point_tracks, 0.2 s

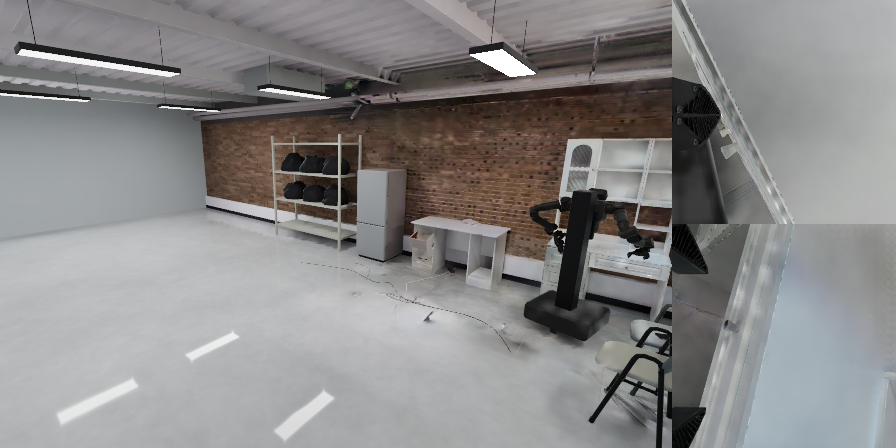R 2907 335 3225, 32 51 80, 90 10 -42, 108. L 2492 313 3683, 40 84 37, 38 21 -90, 0. Camera 1109, 0 -97 -23
0: (641.2, 253.1, 3.129)
1: (627.7, 257.6, 3.252)
2: (644.6, 259.5, 3.198)
10: (559.5, 243.5, 3.639)
11: (562.1, 252.6, 3.674)
12: (560.3, 252.1, 3.692)

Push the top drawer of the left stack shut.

10: (559.7, 243.2, 3.644)
11: (562.3, 252.2, 3.680)
12: (560.5, 251.7, 3.698)
